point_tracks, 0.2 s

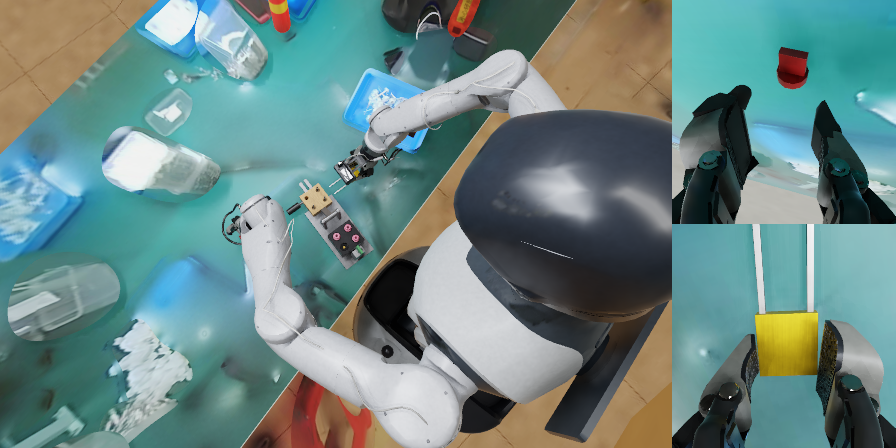R 59 -168 1226, -36 42 83, -59 -80 15, 40. L -297 38 1141, -45 22 86, 60 79 12, 37. Camera 1179, 1 -20 -98
0: (369.3, 152.4, 1.126)
1: (359.1, 180.4, 1.221)
2: (348.5, 166.6, 1.231)
10: (250.1, 228.1, 1.038)
11: (246.0, 243.5, 1.145)
12: (234.4, 229.1, 1.138)

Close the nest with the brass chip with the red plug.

0: (369.8, 152.8, 1.128)
1: (358.6, 179.3, 1.224)
2: (350.3, 168.5, 1.231)
10: (250.0, 228.0, 1.038)
11: (246.0, 243.4, 1.145)
12: (234.3, 229.0, 1.138)
